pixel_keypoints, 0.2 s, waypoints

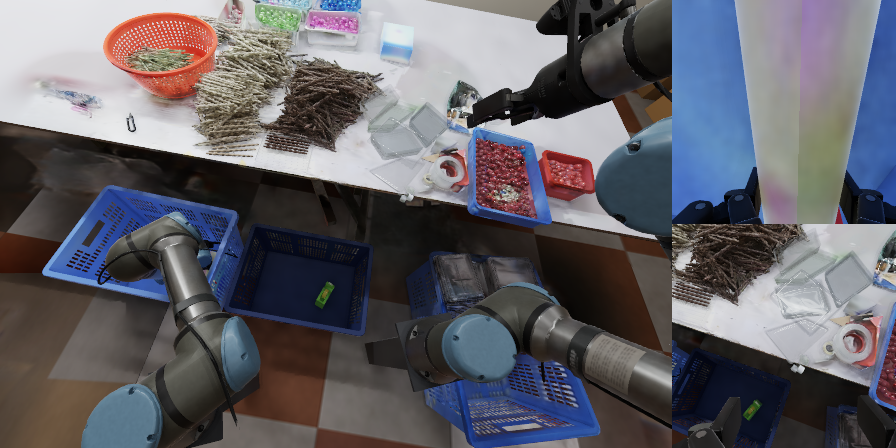R 283 -188 479, -19 -3 98, 98 -12 18, 88. L -655 266 1346, -5 72 69, 99 -6 13, 58. Camera 739, 9 -44 -89

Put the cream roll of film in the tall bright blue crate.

L368556506379577504371577508
